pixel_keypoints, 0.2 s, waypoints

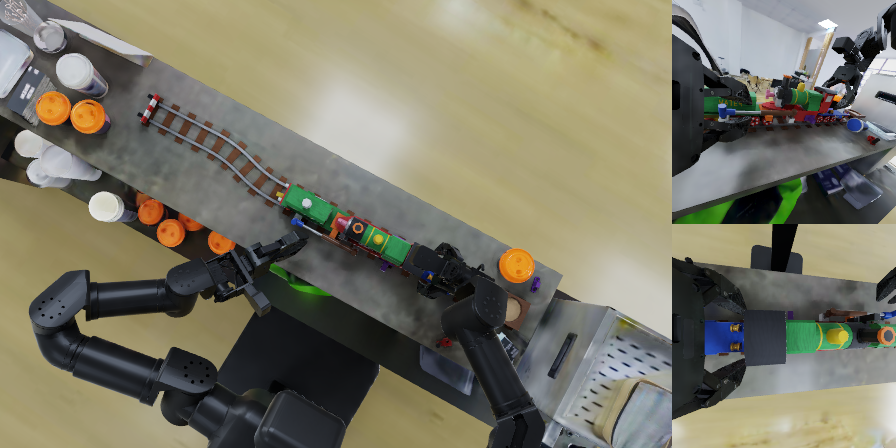R 237 113 1363, -23 -5 97, 47 -88 7, 81. L -83 38 1348, 81 -38 45, -22 51 83, 24. Camera 1438, 0 -8 -100

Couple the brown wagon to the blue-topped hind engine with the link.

R620576474591597477607539477 L428550500468527498470517503
